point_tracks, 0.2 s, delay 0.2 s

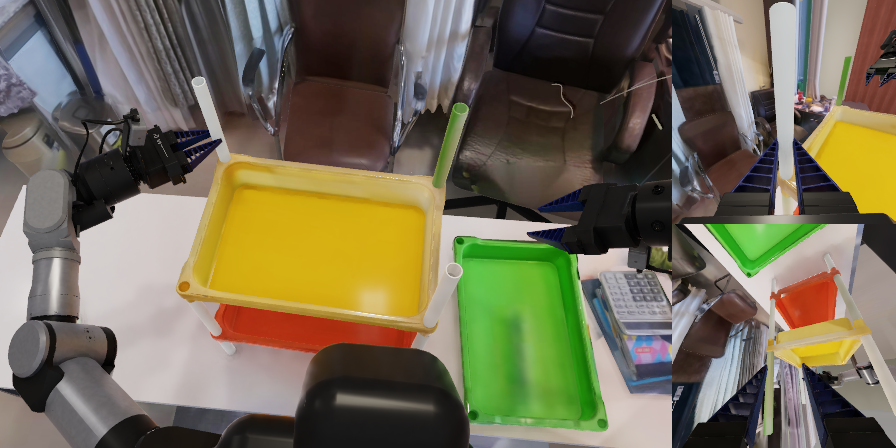R 328 -2 805, -54 10 83, -50 76 -42, 51. L -224 -160 918, 87 -44 22, 50 76 -42, 22. Camera 1204, -1 -49 -87
0: (614.4, 214.2, 0.705)
1: (546.5, 206.2, 0.820)
2: (531.9, 239.6, 0.790)
10: (152.5, 164.2, 0.892)
11: (218.8, 144.8, 0.910)
12: (209.9, 129.2, 0.927)

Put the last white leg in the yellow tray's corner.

0: (614.3, 214.1, 0.705)
1: (546.6, 205.9, 0.820)
2: (531.7, 239.6, 0.790)
10: (143.6, 167.5, 0.889)
11: (213.5, 153.9, 0.900)
12: (198.4, 126.8, 0.931)
